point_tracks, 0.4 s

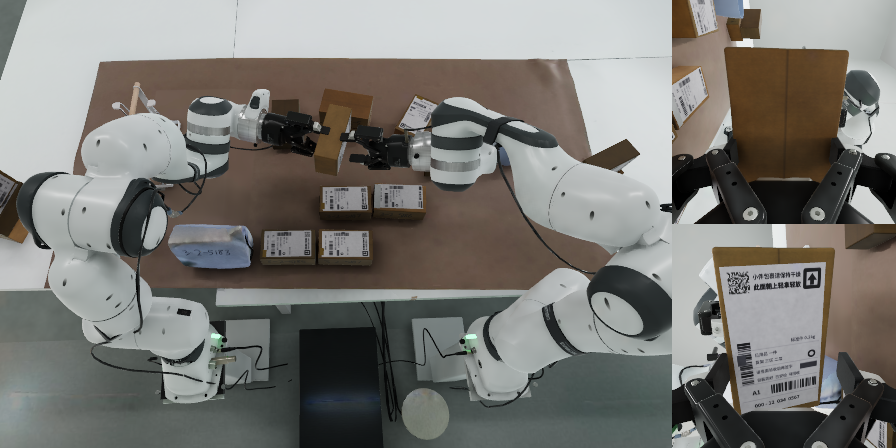R 22 -185 1029, -93 -11 34, 27 41 87, 88. L -17 -202 1033, 97 24 -11, -1 -38 -93, 79. Camera 1135, -1 -37 -93
0: (393.1, 150.7, 0.988)
1: (339.1, 134.8, 0.981)
2: (350.1, 160.0, 1.076)
10: (282.3, 131.1, 1.046)
11: (328.5, 129.8, 0.987)
12: (329.5, 152.4, 1.079)

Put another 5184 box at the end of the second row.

0: (386.8, 153.6, 1.025)
1: (336.4, 134.4, 1.001)
2: (341.7, 158.5, 1.100)
10: (282.3, 130.9, 1.045)
11: (328.7, 134.5, 1.005)
12: (329.2, 148.0, 1.060)
